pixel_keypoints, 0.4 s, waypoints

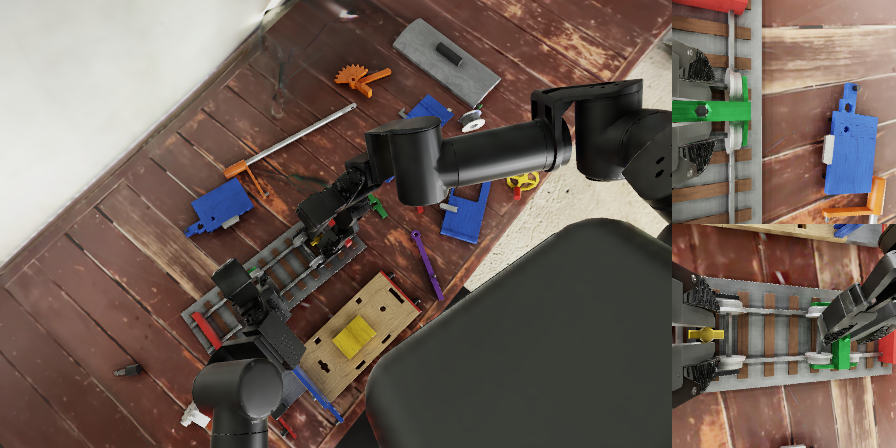R -37 32 903, -39 52 76, -64 -75 17, 14. L -170 142 893, -32 -13 94, 77 -61 17, 18. Camera 953, 0 -27 -96

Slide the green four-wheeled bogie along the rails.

R503473502484528502478517500 L427631500421598498414608502
